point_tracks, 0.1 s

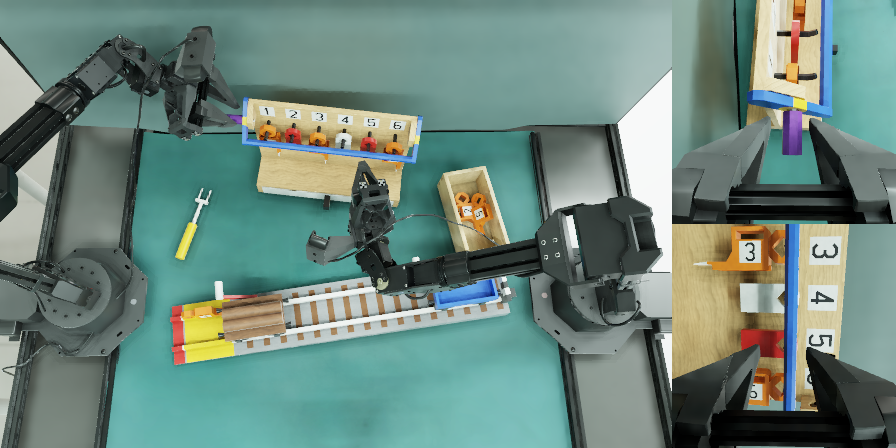R 42 -88 928, -20 -88 44, 3 -45 -89, 34. L -180 -191 916, 68 28 68, -7 94 -32, 28. Camera 1035, 1 -33 -94
0: (376.1, 234.3, 0.875)
1: (358.8, 181.6, 0.952)
2: (360.9, 164.9, 0.903)
10: (169.6, 80.9, 0.835)
11: (229.7, 125.6, 0.909)
12: (233.5, 101.2, 0.924)

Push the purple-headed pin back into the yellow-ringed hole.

0: (376.1, 234.2, 0.875)
1: (358.8, 181.5, 0.952)
2: (360.9, 164.9, 0.904)
10: (168.7, 82.2, 0.839)
11: (227.8, 127.9, 0.913)
12: (231.8, 102.8, 0.929)
